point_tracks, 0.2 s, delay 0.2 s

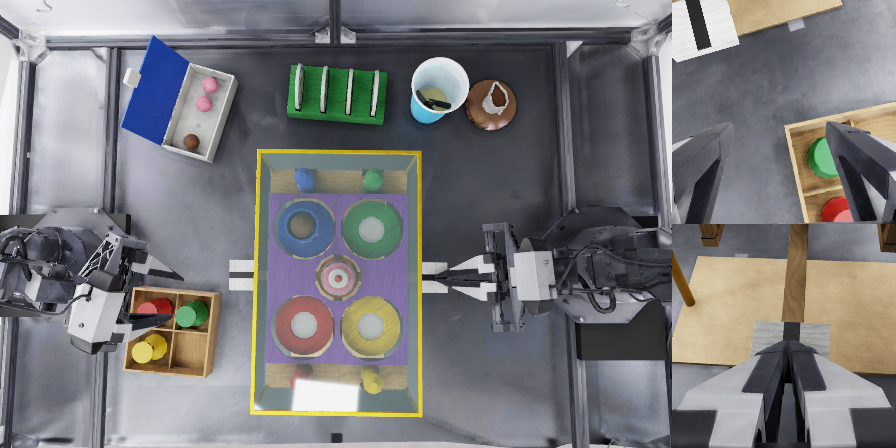R 161 80 689, -89 10 44, -7 -99 10, 0. L -241 106 669, 65 20 73, -27 96 -3, 52. Camera 865, -1 -9 -100
0: (530.2, 273.4, 0.636)
1: (444.2, 284.7, 0.688)
2: (443.0, 271.2, 0.690)
10: (82.7, 288.8, 0.582)
11: (162.8, 321.1, 0.668)
12: (176.7, 273.2, 0.670)

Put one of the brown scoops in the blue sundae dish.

0: (546.8, 272.4, 0.601)
1: (454.4, 285.1, 0.650)
2: (453.1, 270.8, 0.652)
10: (76.2, 327.3, 0.583)
11: (112.8, 340.2, 0.699)
12: (138.4, 298.8, 0.704)
